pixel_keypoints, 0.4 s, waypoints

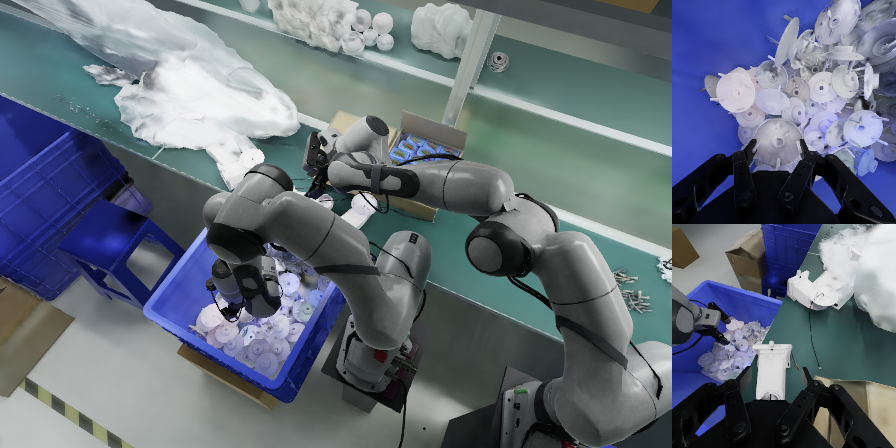R -87 -120 1256, -55 36 76, 12 -86 49, 80. L -314 296 1383, -3 51 86, 75 -56 35, 72. Camera 1528, 0 -51 -86

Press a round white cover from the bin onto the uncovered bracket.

R517425464492471467496435466 L404589436417603436404617446
